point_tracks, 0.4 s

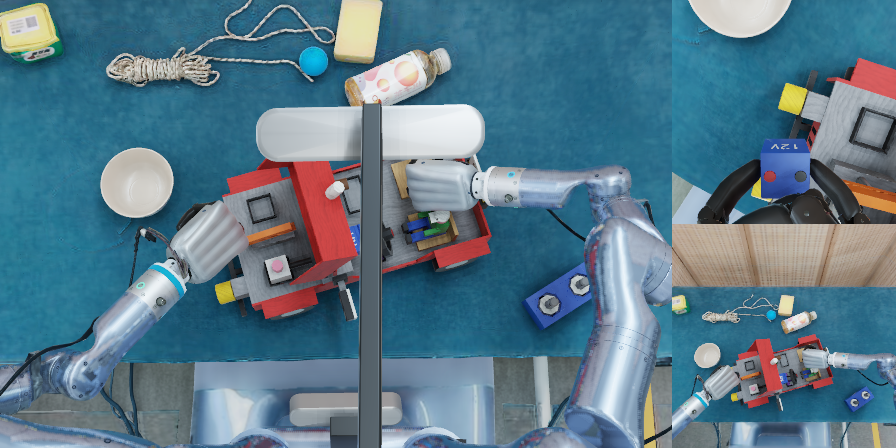R 158 -77 1331, 16 3 99, -96 22 15, 6, tips -26 101 103, -49 107 128, -53 87 95, -55 85 65, -70 83 53. L -188 17 1228, -10 13 99, 83 -54 15, 31, tips 22 99 117, 44 120 138, 38 76 82, 48 75 63, 62 70 51. Camera 1346, 0 -25 -97
0: (431.6, 168.6, 1.213)
1: (443.3, 174.0, 1.329)
2: (427.4, 177.7, 1.333)
3: (-0.026, 0.101, 0.103)
4: (-0.049, 0.107, 0.128)
5: (-0.053, 0.087, 0.095)
6: (-0.055, 0.085, 0.065)
7: (-0.070, 0.083, 0.053)
10: (203.5, 225.7, 1.109)
11: (223.1, 226.6, 1.232)
12: (193.3, 245.3, 1.224)
13: (0.022, 0.099, 0.117)
14: (0.044, 0.120, 0.138)
15: (0.038, 0.076, 0.082)
16: (0.048, 0.075, 0.063)
17: (0.062, 0.070, 0.051)

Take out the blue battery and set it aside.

0: (431.6, 168.6, 1.213)
1: (441.5, 174.4, 1.329)
2: (429.2, 177.3, 1.332)
4: (-0.048, 0.107, 0.128)
10: (193.4, 249.8, 1.159)
11: (202.5, 252.8, 1.279)
12: (192.3, 261.4, 1.276)
